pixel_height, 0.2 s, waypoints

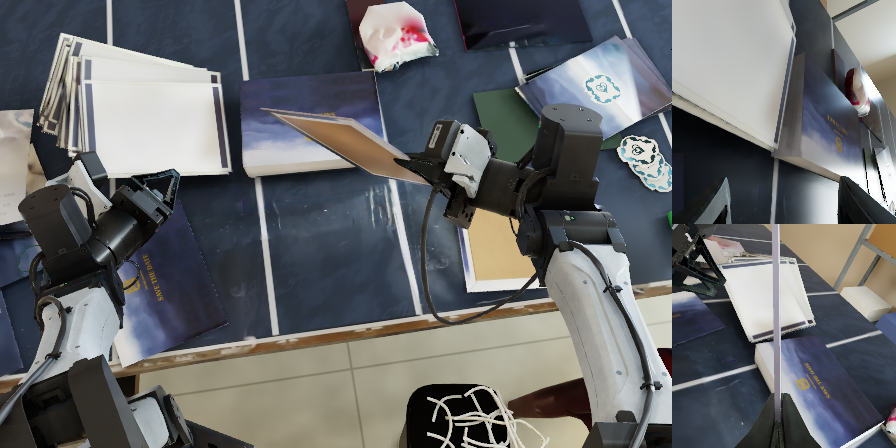R 89 674 370, -86 28 43, 35 -29 89, 2. L -227 804 398, 36 43 83, 58 -80 16, 54. Camera 915, 1 92 40, 100 -1 0

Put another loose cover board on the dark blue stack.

R406151251544493476498 L140203090493497529505
